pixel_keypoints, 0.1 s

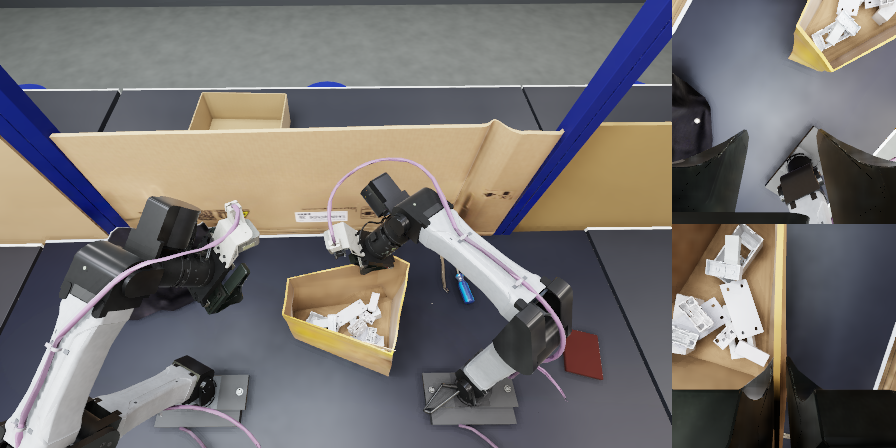R 59 102 789, -56 55 62, -20 -82 54, 7. L -197 113 659, 48 15 86, 61 65 -45, 60. Camera 922, 0 -53 -85

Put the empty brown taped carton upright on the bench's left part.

R542517482506572462502561455 L351608491418645469405585484
